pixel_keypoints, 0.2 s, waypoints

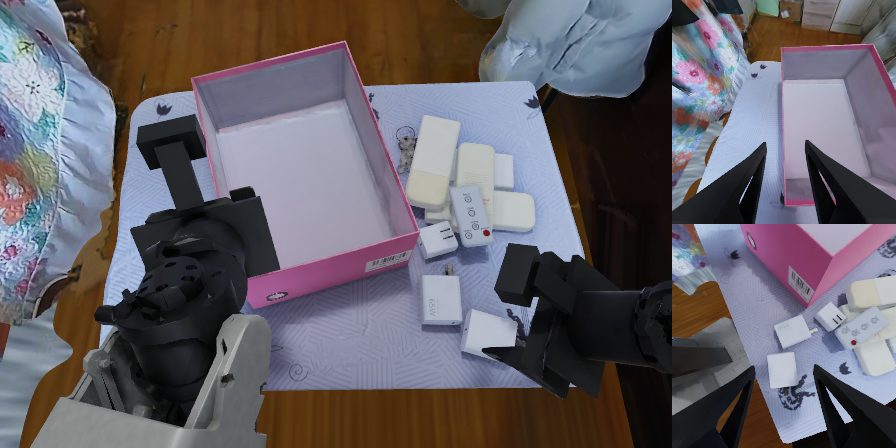R 173 99 465, -48 14 87, 41 -84 36, 69. L -117 -10 446, -17 -35 92, 97 -25 8, 44. Base. Camera 551, -1 -40 -92

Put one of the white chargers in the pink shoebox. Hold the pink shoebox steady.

R786649523660714513676588517 L369566501412475499352497501 B499500500
